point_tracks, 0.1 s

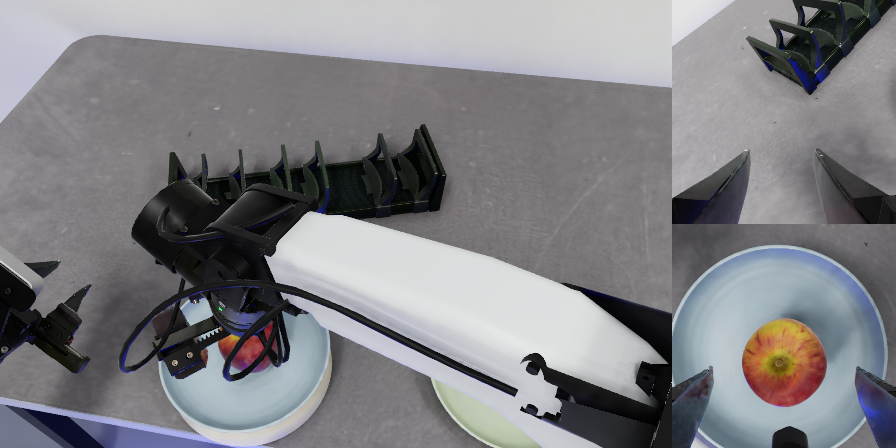R -97 104 548, -18 35 92, 86 -39 32, 87. L -296 62 571, 20 -33 92, 78 62 5, 39. Camera 615, 0 -63 -78
0: (246.4, 298.0, 0.438)
1: (195.4, 346.9, 0.531)
2: (289.2, 300.5, 0.565)
10: (-26.3, 339.7, 0.461)
11: (87.7, 297.2, 0.573)
12: (43.9, 264.1, 0.570)

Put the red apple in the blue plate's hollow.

0: (246.0, 281.0, 0.403)
1: (192.1, 336.6, 0.496)
2: (293.1, 287.9, 0.530)
10: (-26.3, 340.0, 0.461)
11: (87.8, 297.4, 0.573)
12: (43.7, 264.0, 0.570)
